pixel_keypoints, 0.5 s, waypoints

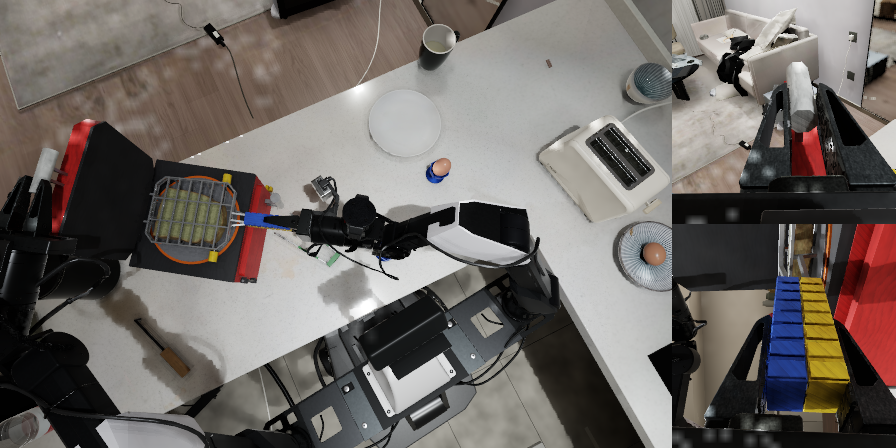R -126 0 644, -99 -11 5, 3 18 98, 32. L -383 -49 414, 16 -98 10, 98 17 8, 16. Camera 865, 0 -18 -98

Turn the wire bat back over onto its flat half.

R507509396439500418442495372 L181578510214442509196438513
